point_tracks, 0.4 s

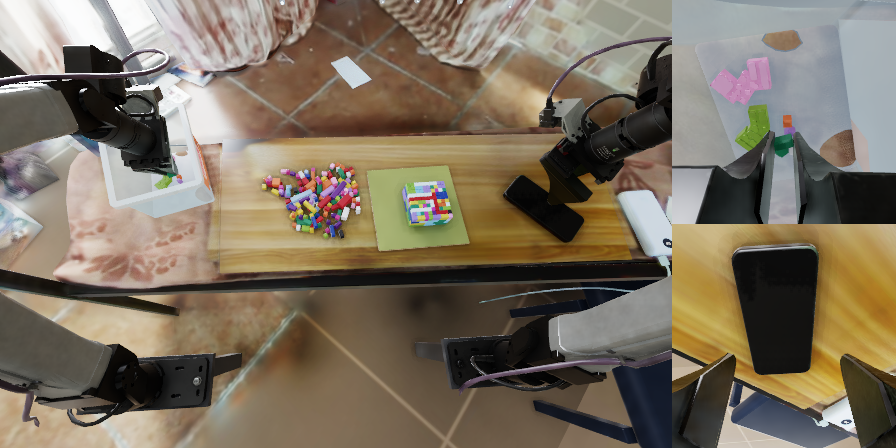R 450 -79 554, -14 22 97, 73 -64 25, 87. L -355 -118 600, -5 -2 100, 99 -9 5, 15. Camera 557, 3 -37 -93
0: (636.9, 156.6, 0.438)
1: (550.6, 200.7, 0.541)
2: (579.1, 167.8, 0.567)
10: (131.1, 155.7, 0.480)
11: (177.7, 167.7, 0.601)
12: (160.8, 169.0, 0.599)

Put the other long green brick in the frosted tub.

0: (630.4, 162.4, 0.450)
1: (546.8, 205.8, 0.549)
2: (572.6, 173.8, 0.580)
10: (132.0, 157.9, 0.482)
11: (173.9, 169.2, 0.603)
12: (164.2, 170.0, 0.601)
